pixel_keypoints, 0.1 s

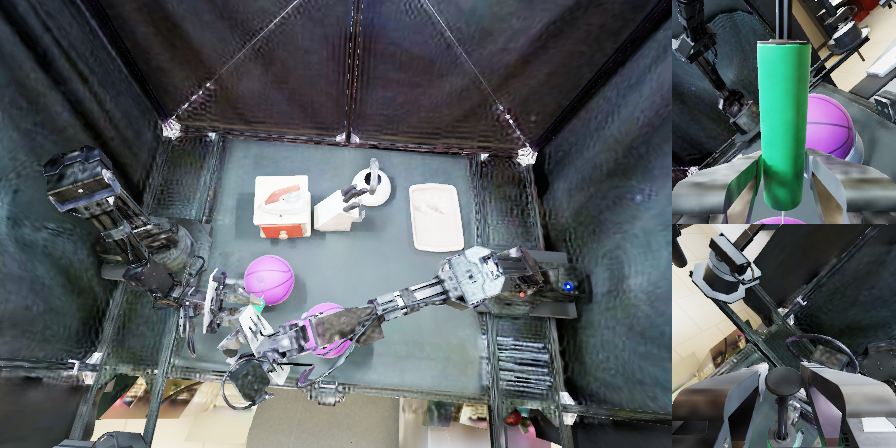R -204 243 701, -87 31 38, -42 -87 -25, 25. L -184 197 850, 97 23 0, -22 93 30, 24. Camera 1042, 2 -39 -92

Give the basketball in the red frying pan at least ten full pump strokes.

R447684469395711459390698467 L370608505420630504422619512
